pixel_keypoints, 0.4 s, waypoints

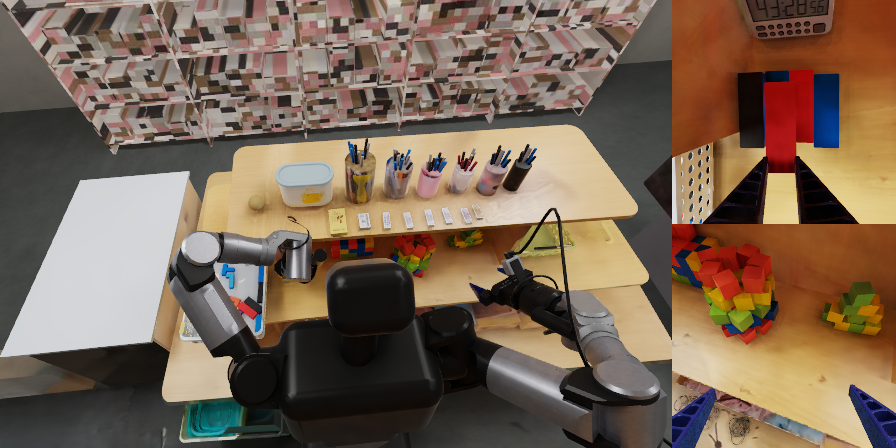R 441 156 1034, -36 -24 90, 89 -38 25, 103. L -140 163 1180, -16 23 96, 99 -1 16, 23. Camera 1151, -2 -57 -82

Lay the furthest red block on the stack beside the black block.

L459565512461571509455572513
